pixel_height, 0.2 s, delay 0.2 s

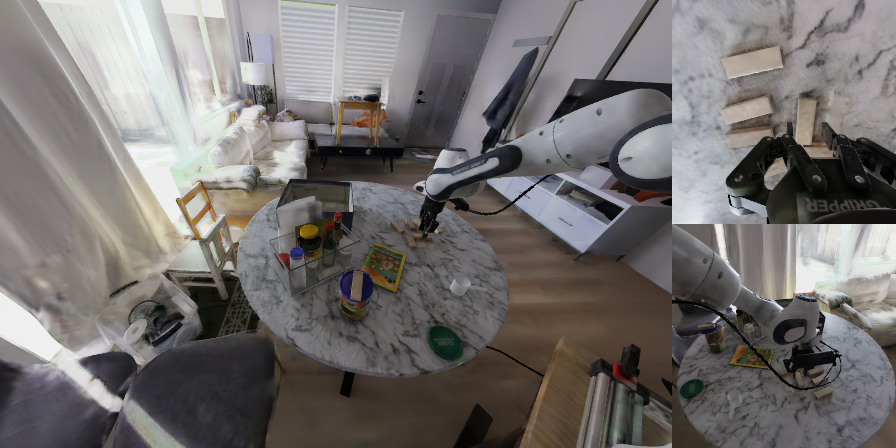R 401 541 706, 1 100 0, -4 0 -100, 46. Camera 577, 4 60 80, 100 -6 0

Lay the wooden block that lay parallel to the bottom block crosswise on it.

R422236012500501500501
